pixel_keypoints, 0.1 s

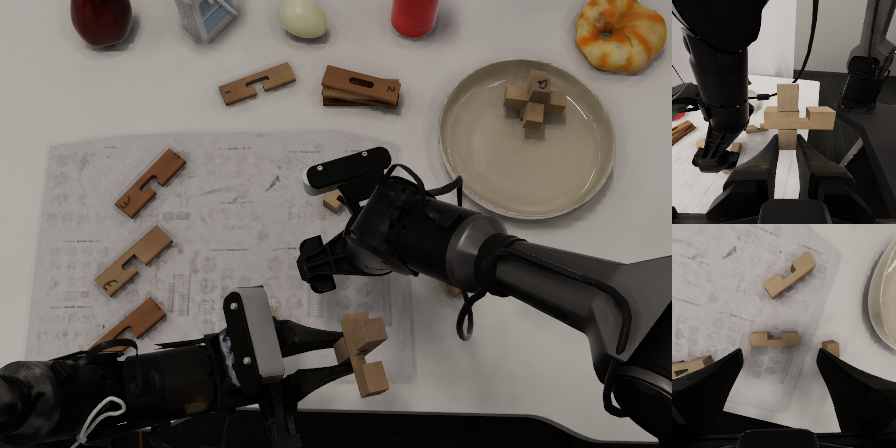R 34 30 849, -6 14 99, 95 -29 10, 90. L 5 118 718, 90 -9 42, 26 90 -36, 19. Camera 859, 1 -37 -93

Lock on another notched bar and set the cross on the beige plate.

R541520498474563496575516500 L378728500509715503502674497
